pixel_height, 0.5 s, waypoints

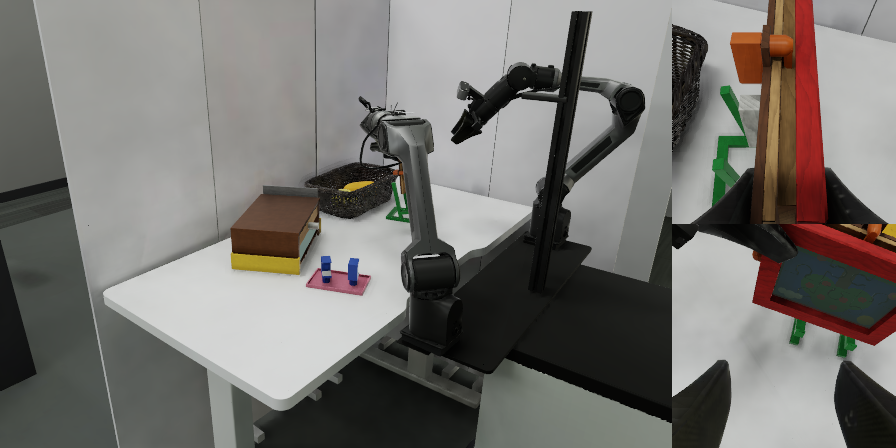R 322 350 1456, -61 76 23, 17 -15 97, 50. L 191 419 1492, 43 58 69, 88 -13 -45, 26. Camera 636, 0 38 92, 100 -1 0

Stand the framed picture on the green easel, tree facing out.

R455137291520439492499 L401159240507536550474
